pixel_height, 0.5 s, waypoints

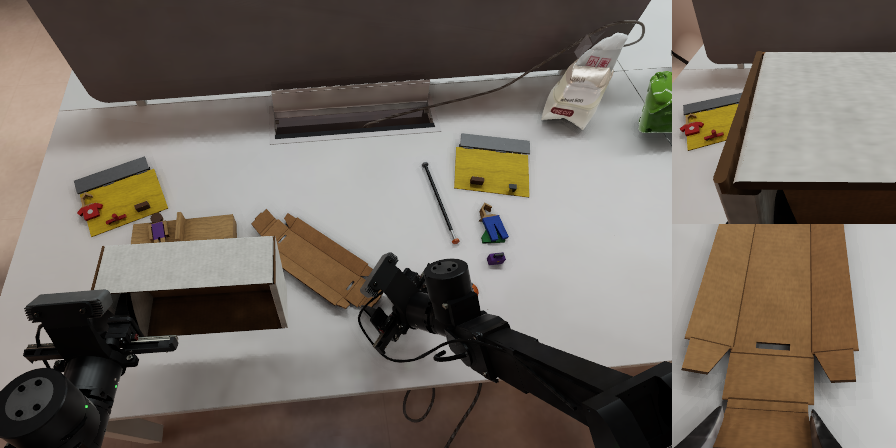R 64 726 274, -64 63 44, 59 2 81, 45. L -283 527 203, -7 24 97, 100 1 7, 8. Camera 748, 0 86 51, 100 0 0

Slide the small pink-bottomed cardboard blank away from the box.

R403346026502431501489 L198253167503498498492
